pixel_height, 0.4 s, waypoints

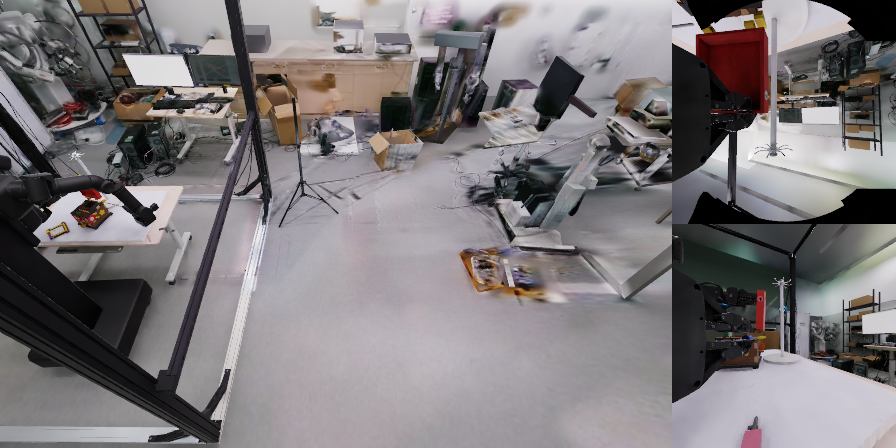R -1463 1592 1591, -86 0 52, 0 100 0, 14. L -1747 1405 1681, 28 5 96, 1 -100 4, 6. Camera 1713, 0 74 67, 100 0 0

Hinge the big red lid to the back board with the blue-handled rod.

R126208121501501500486 L076178311501499500494
